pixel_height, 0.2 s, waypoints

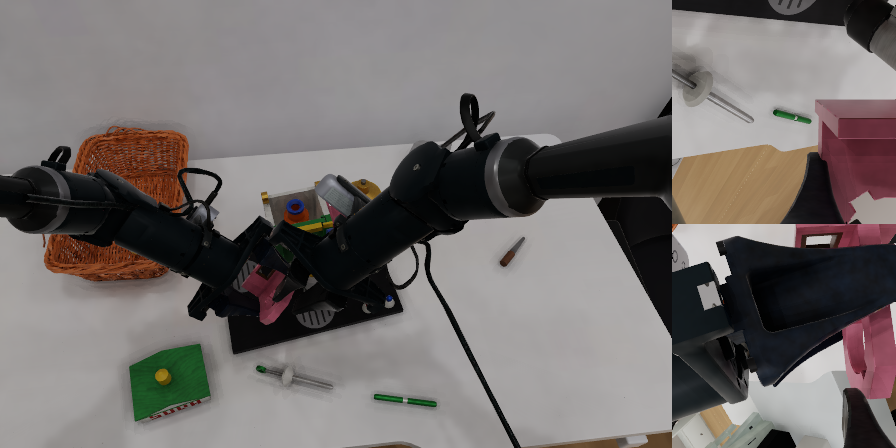R -50 489 266, -63 78 -5, 76 59 -26, 20. L -78 540 300, 69 72 -5, 63 -56 53, 56. Camera 695, 0 80 60, 100 0 0

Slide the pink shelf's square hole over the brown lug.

R293297209499499500499 L275292155501499500459
